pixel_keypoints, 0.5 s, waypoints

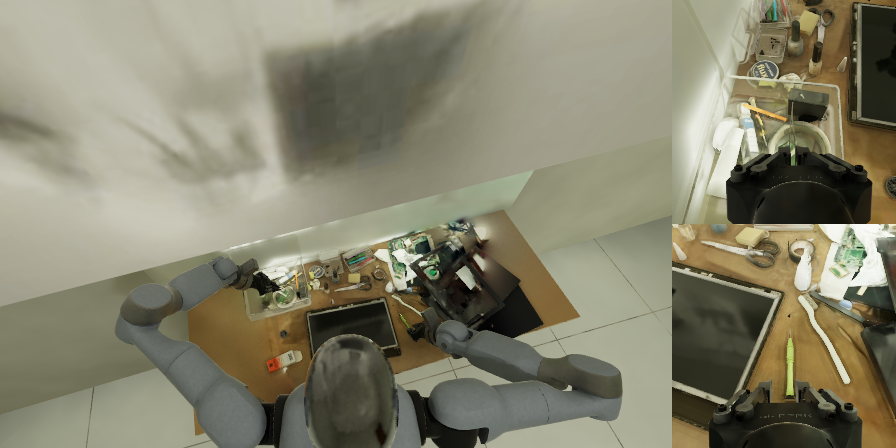R 281 394 1353, -22 18 96, 87 -42 28, 27. L -228 256 1422, 52 32 79, 36 76 -54, 8. Camera 1389, -2 -57 -82

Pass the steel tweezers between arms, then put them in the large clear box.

R590662501570661501583651502 L420586505442597507441591503
